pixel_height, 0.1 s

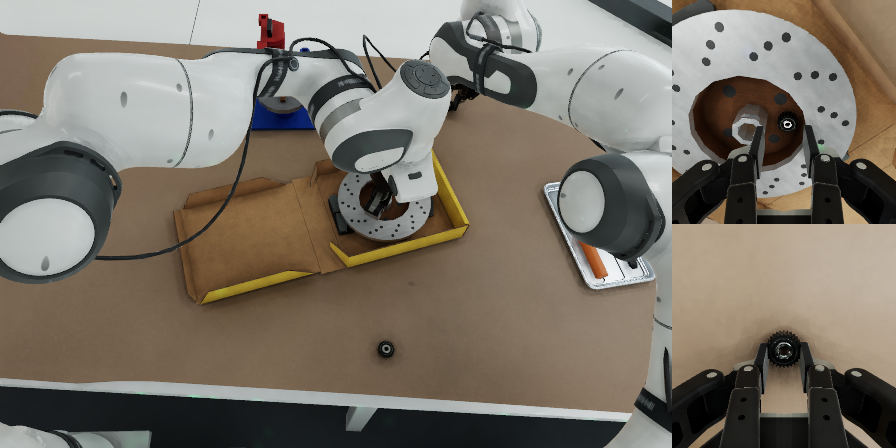R 288 821 774, 0 100 9, 100 0 2, 28. L 112 788 478, -6 100 4, -48 1 -88, 35. Camera 837, 3 87 49, 100 -4 0

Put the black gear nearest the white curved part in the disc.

R449103020500500501472 L379205053499500501500
